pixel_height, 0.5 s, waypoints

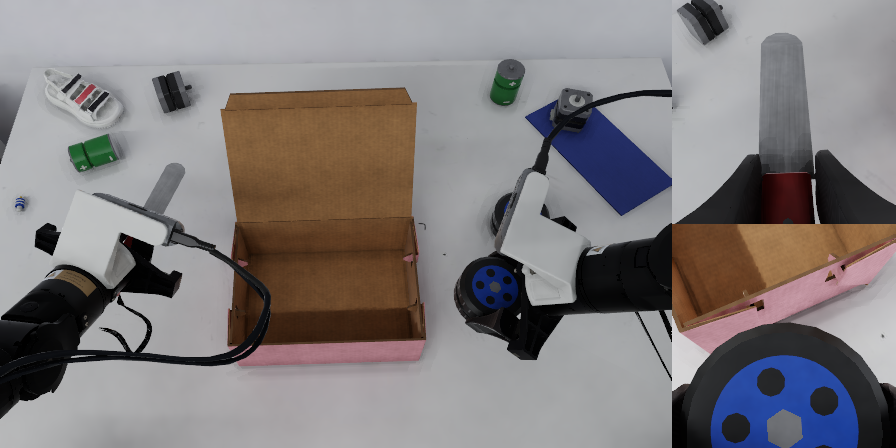R 150 582 246, -52 81 27, 41 -3 91, 70. L -226 572 316, 16 56 81, 93 18 -31, 21. Camera 706, -2 87 49, 100 2 0

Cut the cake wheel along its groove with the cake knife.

R435267162511468507459 L146250189497531514479
